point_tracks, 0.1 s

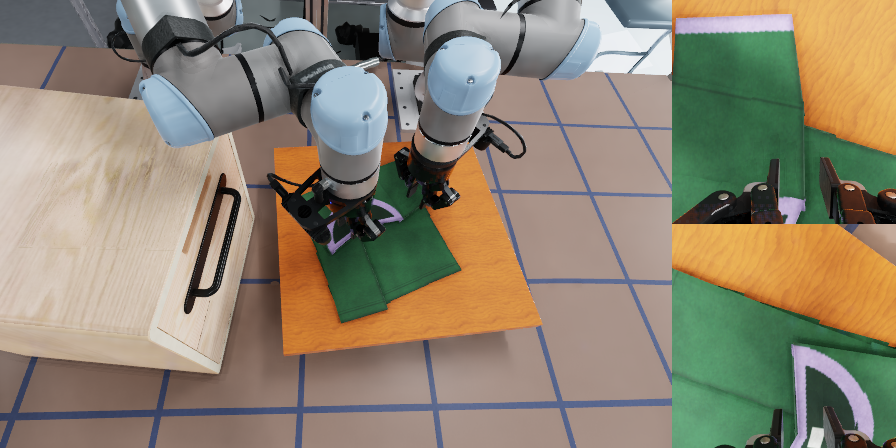R 24 5 627, 4 40 92, -66 -68 32, 31. L 160 -52 684, 4 40 91, 63 70 -34, 31. Camera 713, 6 -48 -87
0: (349.3, 194.4, 0.517)
1: (359.2, 236.5, 0.618)
2: (339.9, 216.9, 0.635)
10: (430.7, 162.8, 0.574)
11: (427.6, 206.4, 0.675)
12: (409.0, 188.7, 0.693)

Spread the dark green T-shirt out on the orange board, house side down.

0: (348.4, 201.2, 0.532)
1: (358.3, 240.7, 0.634)
2: (339.0, 222.1, 0.650)
10: (428.4, 171.1, 0.591)
11: (425.8, 212.2, 0.692)
12: (407.7, 194.8, 0.709)
